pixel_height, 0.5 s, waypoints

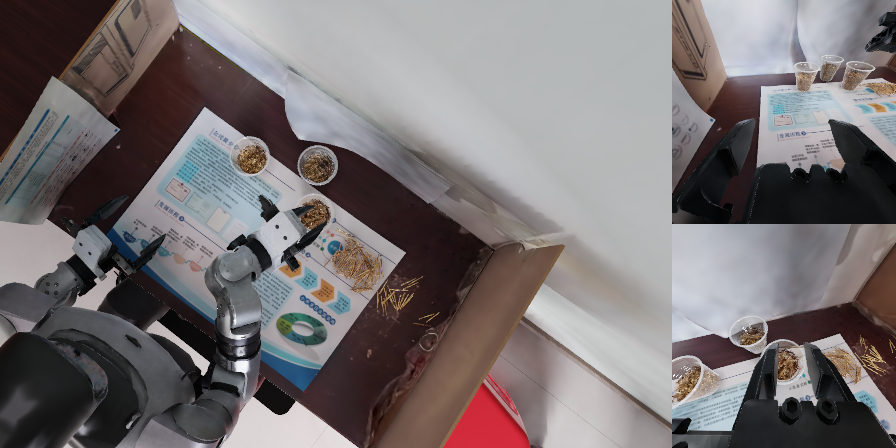R -45 1081 92, 69 50 51, 60 -1 -80, 27. L -324 1111 93, 68 30 66, 70 1 -72, 81. Camera 1187, -1 100 8, 100 1 0

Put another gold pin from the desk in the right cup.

R311217085499495502499 L141219076
